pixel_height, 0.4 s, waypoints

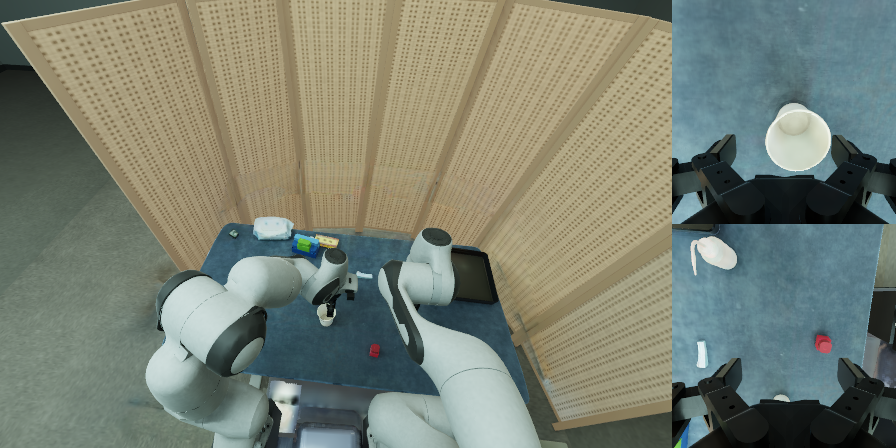R 260 830 423, 1 100 2, -6 2 -100, 85. L 14 1023 489, -3 100 0, -4 0 -100, 85. Camera 1148, 3 75 66, 100 -3 0

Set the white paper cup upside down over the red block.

L327305127499501498500
